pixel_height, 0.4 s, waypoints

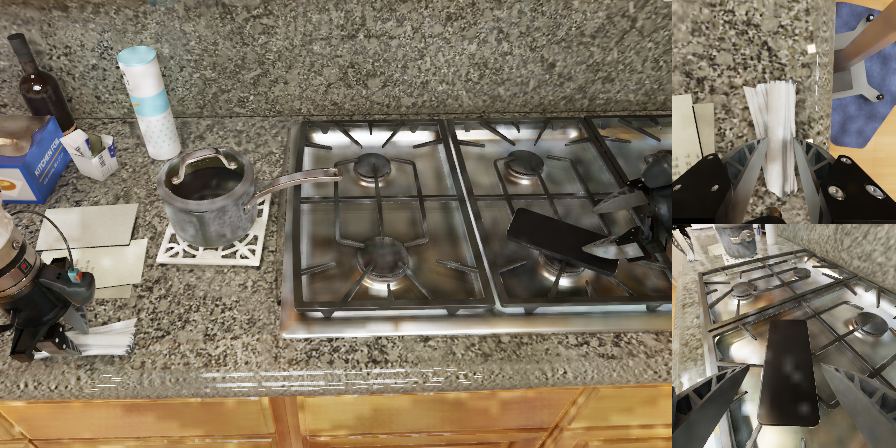R 394 571 528, -64 70 32, 45 0 89, 87. L -363 639 382, 14 99 0, 2 0 -100, 29. Camera 657, 0 72 69, 100 0 0

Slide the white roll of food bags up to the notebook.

R598231086500500500500 L066341019500499500499
